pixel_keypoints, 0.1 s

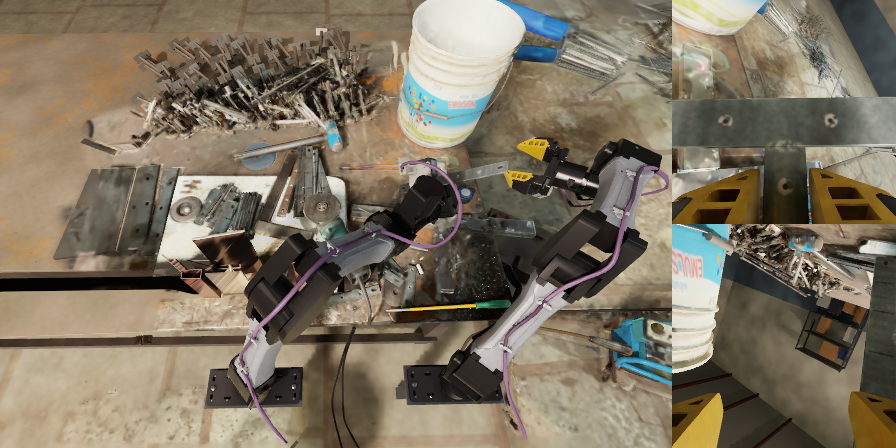R 410 -144 759, -78 -40 49, -50 87 -7, 61. L 256 -76 780, 66 -42 62, 65 -9 -75, 21. Camera 810, 0 -48 -88

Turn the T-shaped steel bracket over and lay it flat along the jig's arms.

R748450515699400525681446521 L592488497613458527605459503
